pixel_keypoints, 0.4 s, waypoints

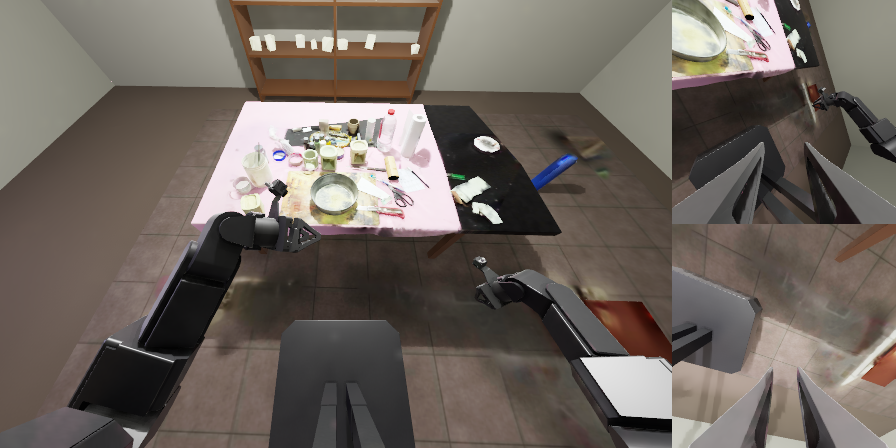R 471 234 646, 0 49 87, 93 -32 18, 27. L -59 28 454, 74 11 66, 66 1 -75, 44. Base. Camera 776, 0 -50 -87

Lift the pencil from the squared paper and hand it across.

R673596500638613499651603501 L422511500482519506468517495 B519498504
